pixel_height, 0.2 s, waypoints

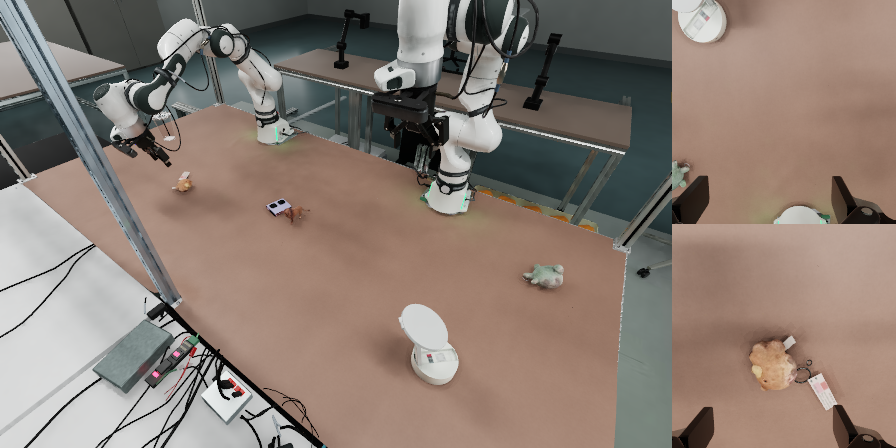R -738 730 1222, 16 96 25, -82 -1 57, 89. L 189 398 713, 11 99 8, -78 4 62, 89. Camera 892, 0 66 75, 100 0 0

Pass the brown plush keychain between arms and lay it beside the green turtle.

R166170130499501499500
